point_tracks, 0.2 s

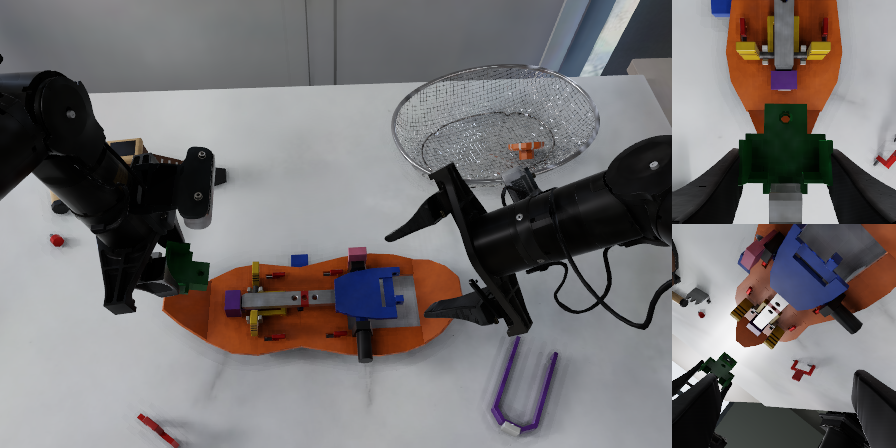R 83 46 546, -71 33 62, 45 89 5, 78. L -173 41 571, 20 53 82, 4 83 -55, 51. Camera 643, 0 -56 -83
0: (533.2, 232.0, 0.471)
1: (397.4, 226.3, 0.543)
2: (441.8, 314.4, 0.548)
10: (106.4, 196.8, 0.472)
11: (164.5, 294.5, 0.551)
12: (172.9, 234.6, 0.590)

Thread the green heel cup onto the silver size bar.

0: (519.4, 228.1, 0.478)
1: (381.6, 247.8, 0.539)
2: (452.6, 306.2, 0.573)
10: (120.4, 207.5, 0.485)
11: (177.0, 283.1, 0.576)
12: (179.8, 259.0, 0.592)
